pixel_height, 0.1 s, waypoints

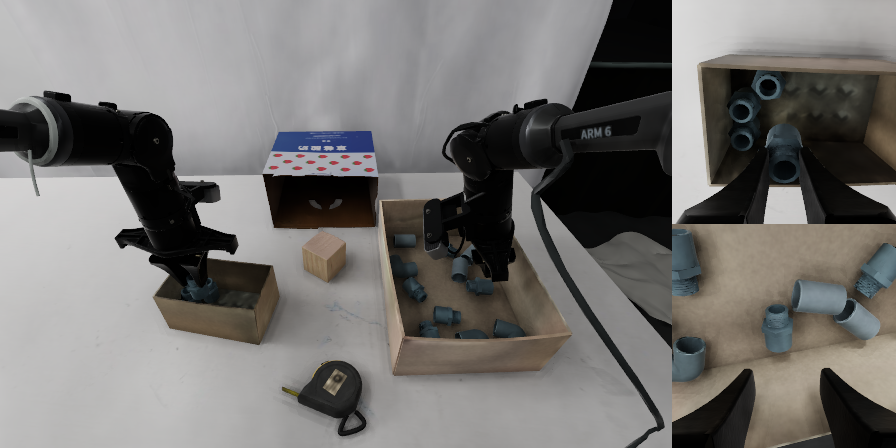R 239 391 391, 31 94 12, 12 -17 98, 44. L -217 381 349, 3 100 0, 99 -3 -12, 19. Camera 482, -1 63 77, 100 1 0

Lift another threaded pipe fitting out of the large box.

R497263079494500495499 L191282092498500503481
